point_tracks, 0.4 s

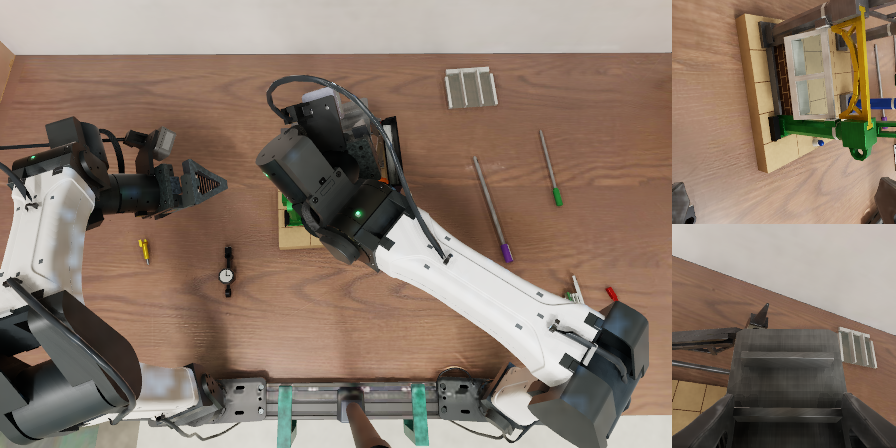R 15 -136 592, 14 -69 71, 92 -17 -34, 50. L -220 -56 670, 66 -9 74, 73 -16 -67, 90. Camera 784, 0 -33 -94
0: (334.8, 182.5, 0.507)
1: (324.4, 138.5, 0.604)
2: (368.4, 126.7, 0.580)
10: (130.3, 192.9, 0.581)
11: (222.6, 183.0, 0.633)
12: (189.4, 197.4, 0.707)

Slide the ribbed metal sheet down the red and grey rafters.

0: (334.7, 185.3, 0.519)
1: (340.2, 138.5, 0.609)
2: (357.3, 134.0, 0.598)
10: (148.0, 177.3, 0.623)
11: (232.4, 161.6, 0.635)
12: (217.8, 182.7, 0.730)
